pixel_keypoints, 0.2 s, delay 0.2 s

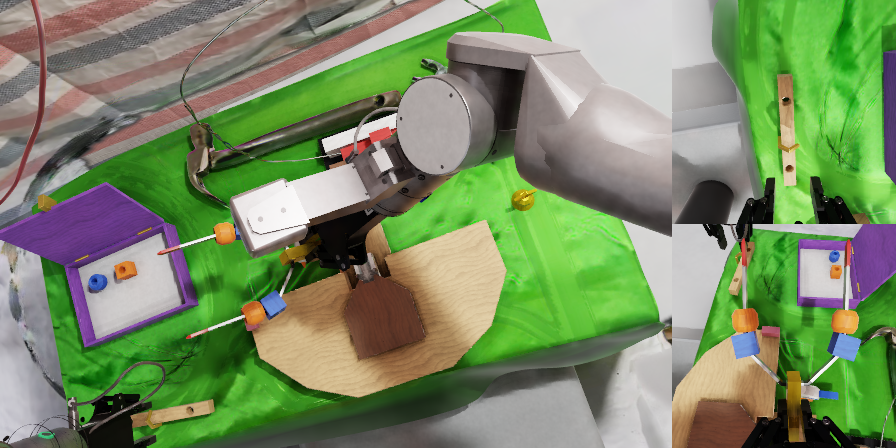R -26 25 600, -46 40 79, -39 -89 22, 11. L -232 241 670, 22 12 97, -18 -97 16, 32. Camera 713, -22 -15 -96

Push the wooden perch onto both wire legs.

R532463500480547502473522498 L254831534314762529319832526
